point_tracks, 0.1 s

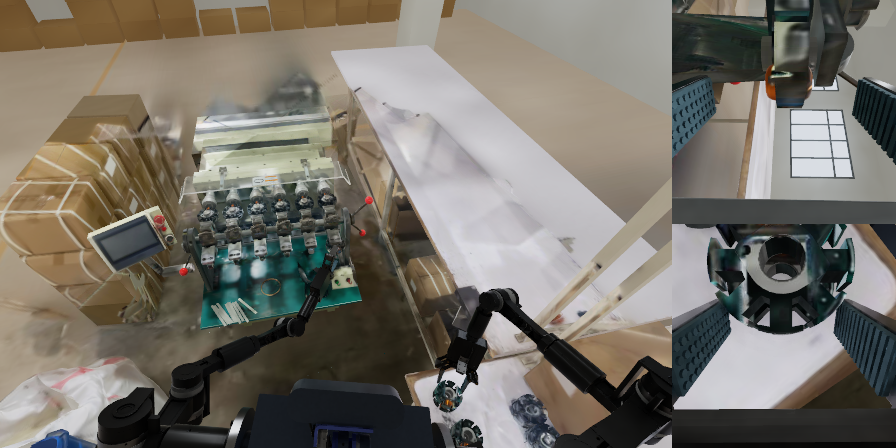R 380 534 1092, -18 89 41, -91 -31 27, 68. L 0 124 1349, 38 -67 63, 2 -68 -73, 82. Camera 1297, 1 -68 -73
0: (462.5, 358.3, 1.043)
1: (463.7, 390.5, 1.080)
2: (437.1, 378.9, 1.104)
10: (324.3, 276.8, 1.273)
11: (336.3, 246.3, 1.312)
12: (335.9, 261.5, 1.387)

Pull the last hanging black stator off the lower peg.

0: (462.0, 358.8, 1.046)
1: (457.0, 388.1, 1.089)
2: (442.8, 382.0, 1.101)
10: (324.4, 276.5, 1.272)
11: (336.4, 249.1, 1.326)
12: (336.1, 258.3, 1.371)
